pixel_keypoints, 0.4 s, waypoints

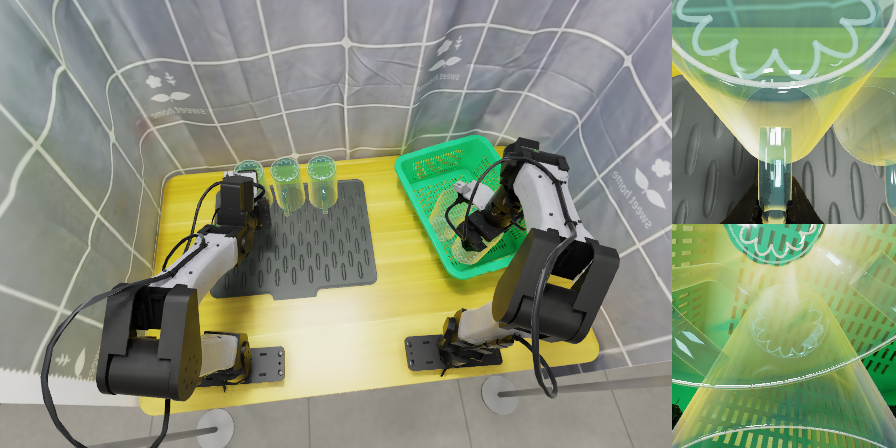R 325 25 805, 1 48 88, 82 -51 27, 94. L -199 -43 863, -7 -31 95, 100 -8 4, 10. Camera 839, 0 -45 -89

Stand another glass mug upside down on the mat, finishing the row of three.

R666473500625535502664494502 L408496500421471499413473500
